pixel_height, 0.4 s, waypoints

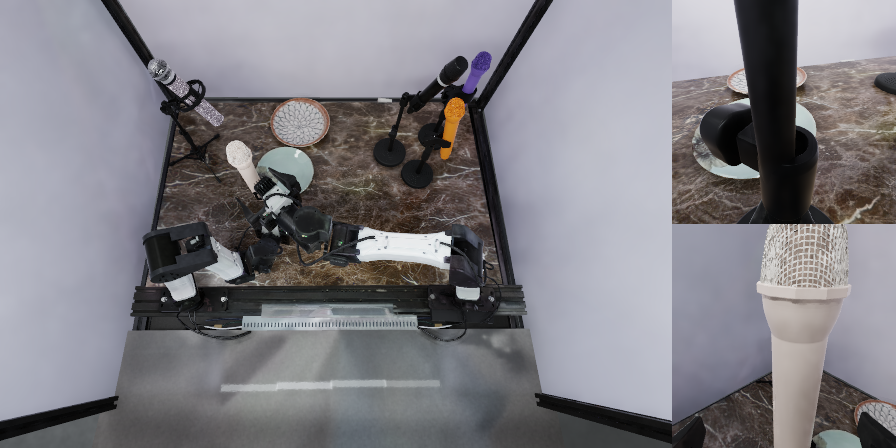R -172 672 342, -72 -2 69, 69 -6 72, 93. L -158 943 395, 21 18 96, 97 3 -22, 16. Camera 1034, 1 94 35, 100 -1 0

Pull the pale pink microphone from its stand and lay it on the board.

R249180355499498497500 L283213089501503498484
